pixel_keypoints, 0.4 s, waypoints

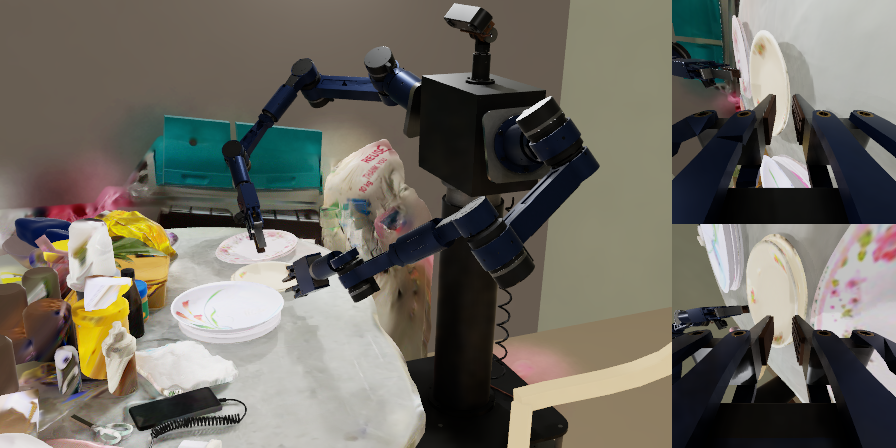R -204 58 2118, 30 83 -47, -18 53 83, 19. L -115 150 1932, -41 24 88, 28 95 -13, 17. Camera 851, 0 -94 -34

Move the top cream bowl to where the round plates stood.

R415478500426525498425538502 L469581510454606509449580509
